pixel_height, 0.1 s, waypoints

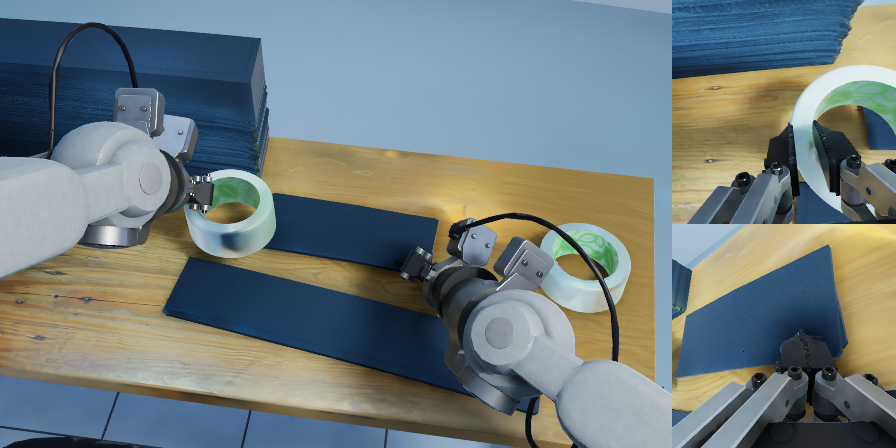R 90 789 622, -24 61 75, 81 55 -19, 0. L -172 731 671, 7 79 61, 99 0 -11, 14. Camera 806, 0 76 65, 100 0 0

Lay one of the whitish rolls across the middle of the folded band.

R410267007498500499500 L261194078500500500486
